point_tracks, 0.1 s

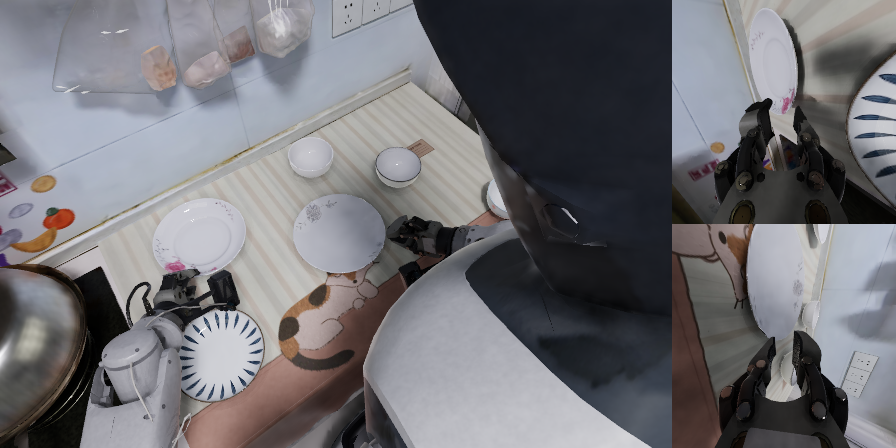R 124 20 862, -78 -12 61, -34 -75 -57, 23. L -299 116 797, -7 -39 92, 18 90 39, 27. Camera 815, 0 -54 -84
0: (445.3, 241.0, 0.788)
1: (395.4, 240.3, 0.874)
2: (390.3, 225.9, 0.849)
10: (168.2, 317.7, 0.686)
11: (191.2, 291.4, 0.806)
12: (183.5, 271.7, 0.787)

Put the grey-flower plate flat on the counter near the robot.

0: (446.0, 247.3, 0.791)
1: (396.3, 246.2, 0.877)
2: (390.9, 233.8, 0.853)
10: (168.5, 317.3, 0.695)
11: (191.0, 291.5, 0.814)
12: (185.5, 272.9, 0.798)
